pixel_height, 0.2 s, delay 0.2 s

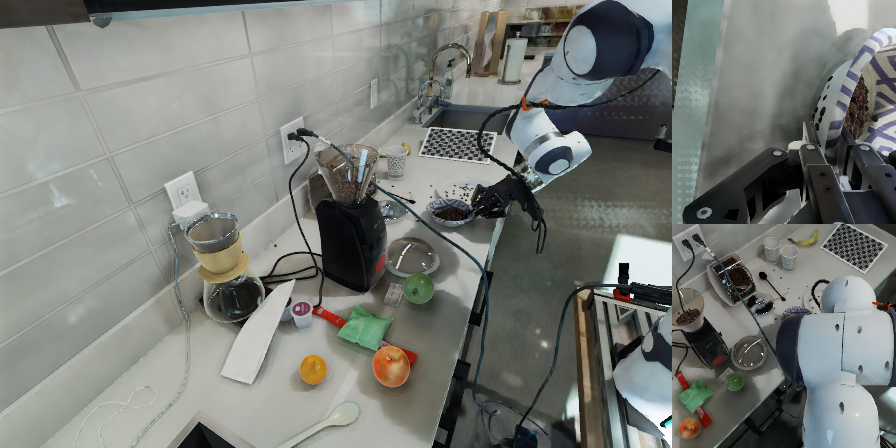R 384 586 902, -69 70 17, -68 -71 17, 17. Camera 609, -4 55 83, 100 6 0

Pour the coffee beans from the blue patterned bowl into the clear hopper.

R469215023500500500509
